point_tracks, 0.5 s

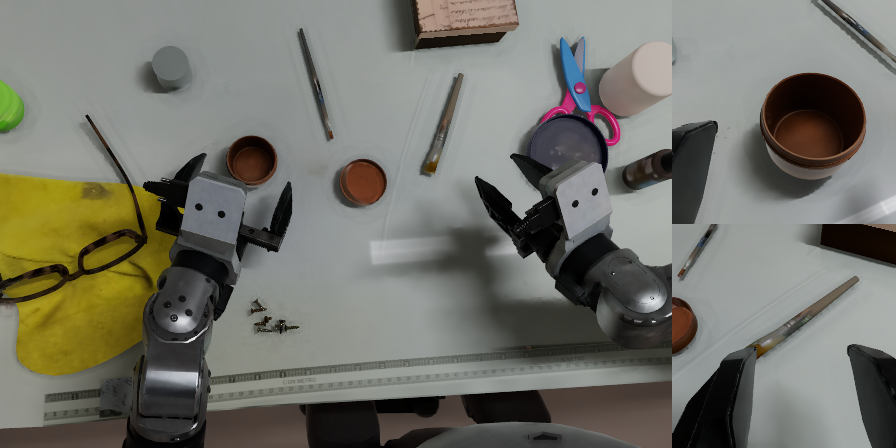R 158 -48 648, -50 -66 56, 85 -50 17, 39. L -91 -46 662, 26 -75 61, 94 34 2, 81. Camera 698, 9 -14 -99
0: (591.2, 260.7, 0.581)
1: (476.5, 189.3, 0.643)
2: (526.3, 159.1, 0.653)
10: (196.3, 274.9, 0.590)
11: (292.0, 194.2, 0.664)
12: (193.9, 158.9, 0.661)

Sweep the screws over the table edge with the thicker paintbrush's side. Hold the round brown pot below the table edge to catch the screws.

0: (495.3, 216.6, 0.606)
1: (427.6, 141.4, 0.689)
2: (482.6, 134.0, 0.695)
10: (206.6, 258.9, 0.620)
11: (296.2, 183.1, 0.694)
12: (202.1, 150.1, 0.691)
